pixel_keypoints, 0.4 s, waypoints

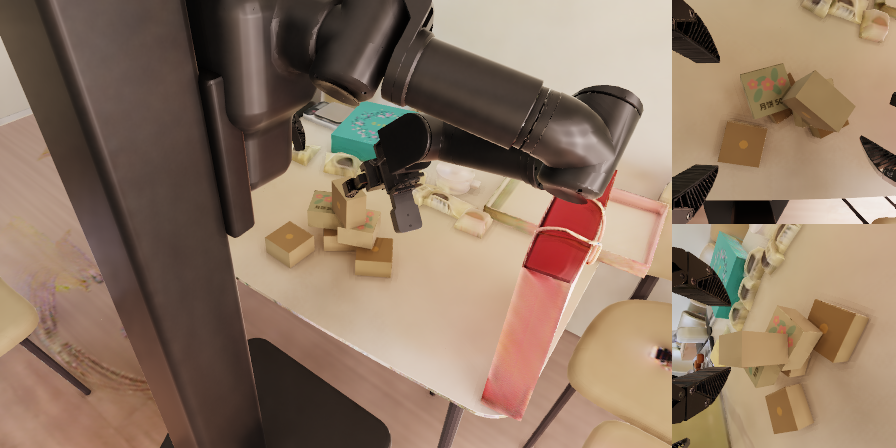R 68 -80 1142, -20 15 97, -94 24 -23, 68. L -112 -140 1237, 29 83 48, -49 56 -66, 105. Camera 905, 0 -76 -65

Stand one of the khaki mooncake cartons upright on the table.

R544443511541451510508465506 L436344500439433500467395500
